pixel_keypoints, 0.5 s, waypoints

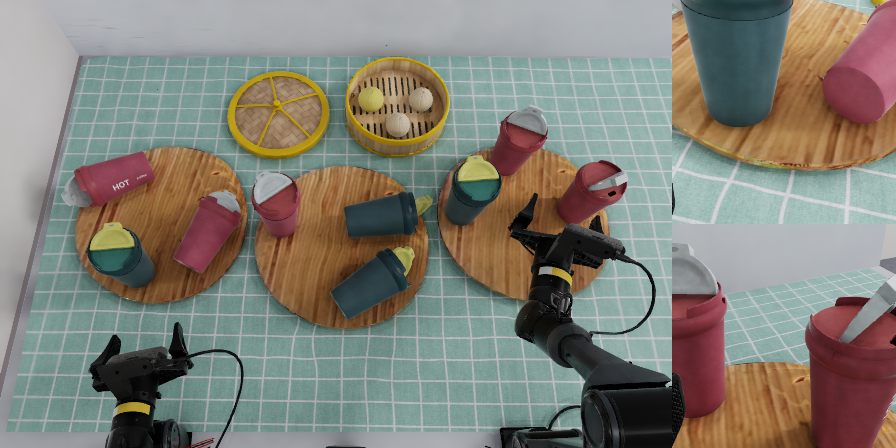R 387 -19 875, 40 -76 51, 92 36 -17, 99. L -317 190 863, -13 -68 72, 98 -19 0, 100. Camera 969, -1 -39 -92

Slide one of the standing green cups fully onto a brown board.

R691576521626508518692483553 L301768500
